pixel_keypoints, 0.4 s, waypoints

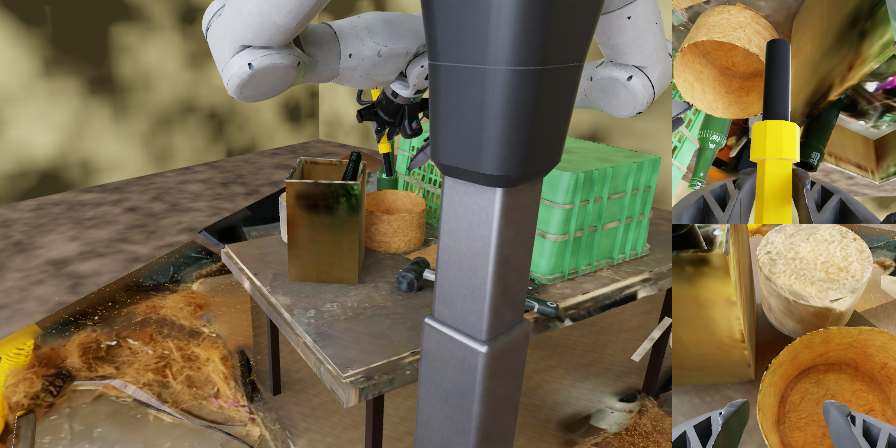R 185 -137 1250, -67 63 39, 20 -36 91, 42. L 97 -180 1093, -17 42 89, -94 21 -28, 17. Camera 539, 0 -93 -35

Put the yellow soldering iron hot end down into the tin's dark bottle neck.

R618359500578419497580407502 L574306540543336541551338538
